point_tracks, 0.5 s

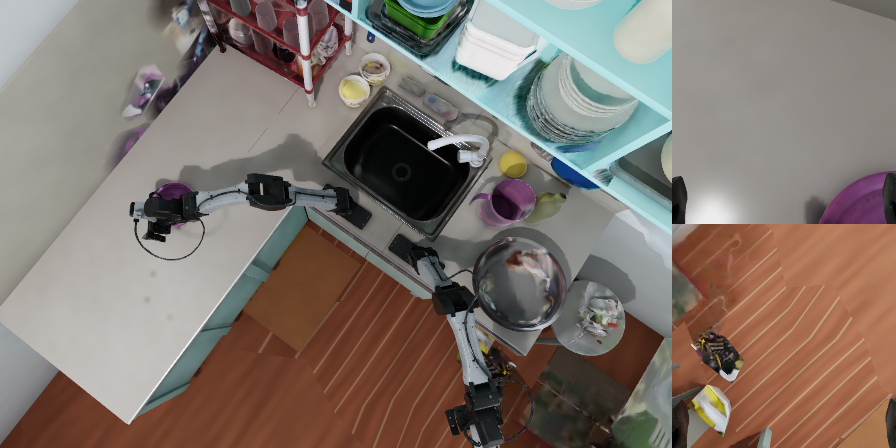R 393 580 1383, 11 62 78, -98 21 -3, 98. L -623 -2 1569, -79 23 56, -6 -95 31, 97. Camera 1656, 0 -18 -98
0: (476.5, 411.0, 1.289)
1: (491.1, 419.2, 1.385)
2: (451.7, 428.4, 1.381)
10: (168.6, 214.6, 1.502)
11: (148.1, 206.7, 1.588)
12: (145.7, 240.5, 1.551)

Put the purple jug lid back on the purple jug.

0: (476.5, 411.0, 1.289)
1: (491.1, 419.1, 1.384)
2: (451.8, 428.4, 1.380)
10: (157.1, 200.2, 1.560)
11: (142.1, 186.5, 1.649)
12: (136.7, 219.9, 1.628)
